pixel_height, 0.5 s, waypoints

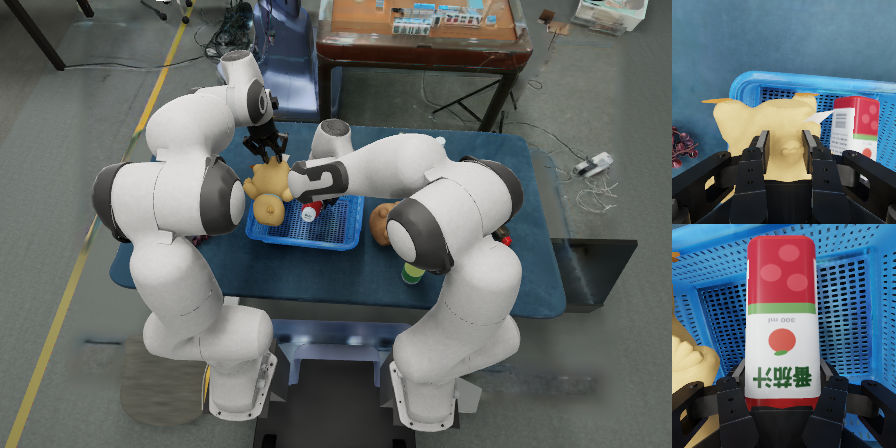R -69 1002 623, -20 98 -2, 94 19 -28, 54. L -191 919 727, 13 98 -13, 99 -13 0, 28. Camera 1136, 0 88 48, 100 0 0

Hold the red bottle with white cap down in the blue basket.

R317205126511494494460 L245172257495551491472
